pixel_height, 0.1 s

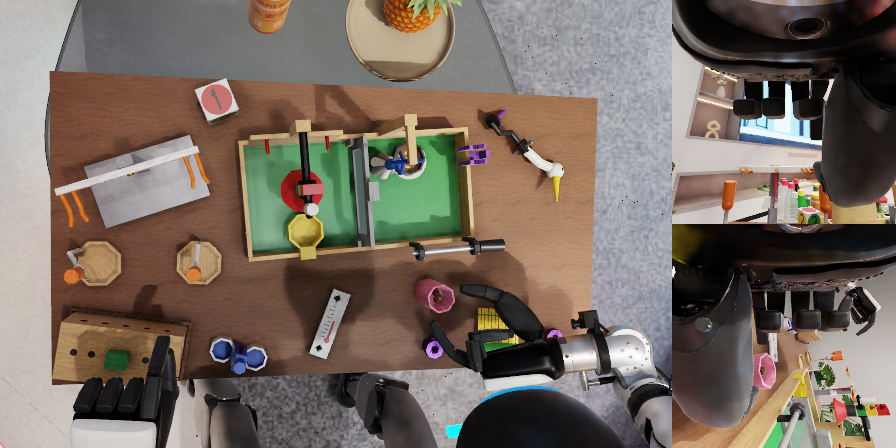R 322 803 -164, -67 46 58, 66 1 75, 56, tips -30 -62 208, -30 -135 218, -11 -72 124, 12 -75 124, 33 -86 130. L -71 670 -171, 27 49 83, 0 -86 51, 30, tips 3 80 199, 4 127 207, 10 76 122, 32 81 120, 54 87 122. Camera 1016, 18 98 -5, 98 -18 0

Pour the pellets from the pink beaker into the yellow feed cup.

R451308201497501497508t500499500i500501500r500500500 L166350347501500500500t500501500i500499500
